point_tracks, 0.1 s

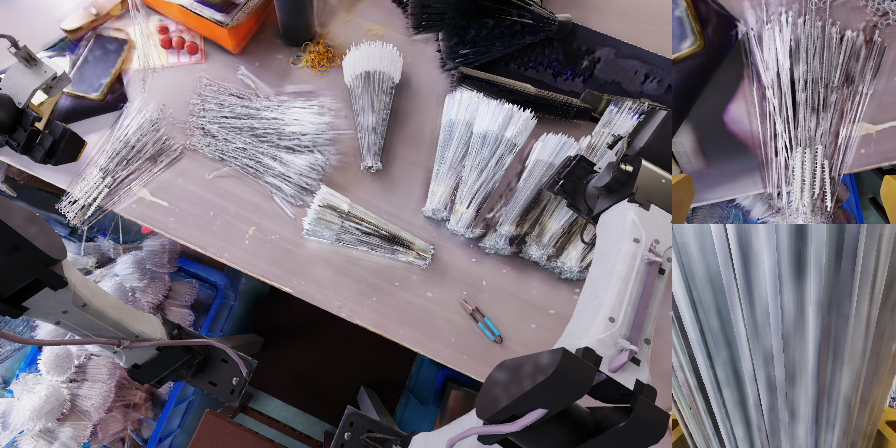R 384 -46 678, 27 -6 96, 77 62 -18, 60. L -444 -151 683, 21 0 98, 81 55 -18, 93. Camera 784, 1 -23 -97
0: (604.8, 194.3, 0.562)
1: (558.0, 179.4, 0.685)
2: (601.9, 210.2, 0.671)
10: (-21.3, 109.2, 0.566)
11: (81.4, 147.3, 0.673)
12: (31.6, 110.8, 0.693)

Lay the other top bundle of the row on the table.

0: (617.4, 186.9, 0.514)
1: (579.1, 171.2, 0.630)
2: (602.7, 186.9, 0.625)
10: (-30.8, 104.4, 0.548)
11: (75.9, 142.6, 0.657)
12: (23.1, 103.1, 0.673)
